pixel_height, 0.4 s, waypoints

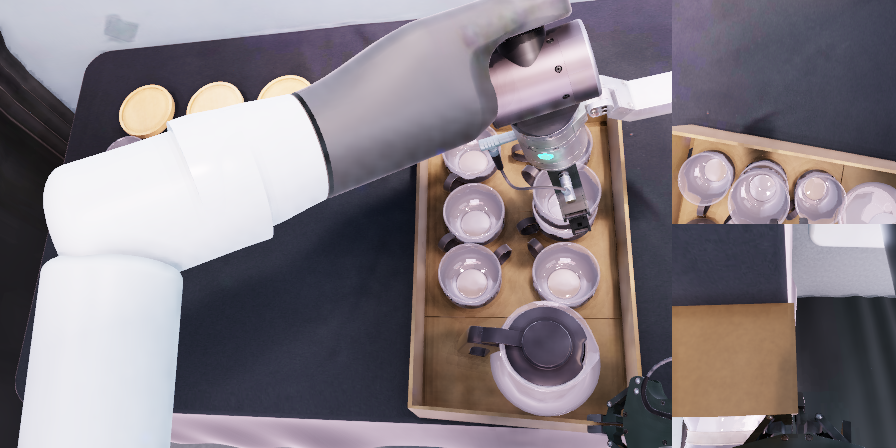R 83 792 77, -70 71 8, -12 0 -99, 3. L 78 718 303, 17 98 2, 12 0 -99, 20. Camera 875, -23 90 37, 97 25 0

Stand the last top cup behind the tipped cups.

R601425083500500500497 L573219095500500500499
